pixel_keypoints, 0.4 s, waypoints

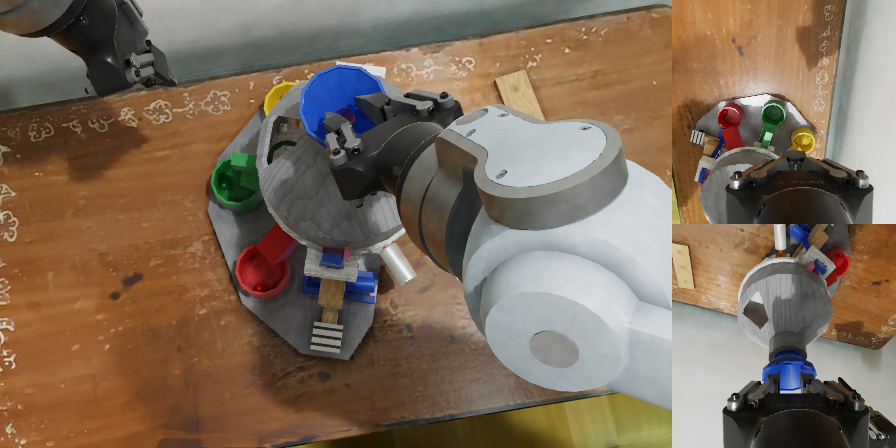R 8 -84 599, -32 -36 88, -88 47 -12, 23. L -139 -119 671, 25 17 95, -22 -95 22, 0. Camera 864, -2 -23 -97

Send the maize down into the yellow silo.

R577397474540304479483349478 L258201500
